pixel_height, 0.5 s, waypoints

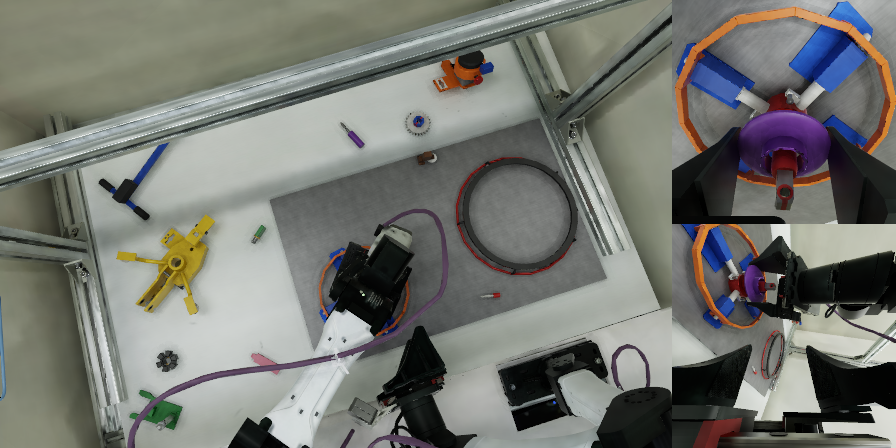R 133 818 -51, -35 29 89, 1 -95 31, 86. L 56 898 41, 13 96 26, -92 1 40, 69. Camera 956, 0 98 19, 100 0 0

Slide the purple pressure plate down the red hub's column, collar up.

R413342138500500500501 L365291052498500501459
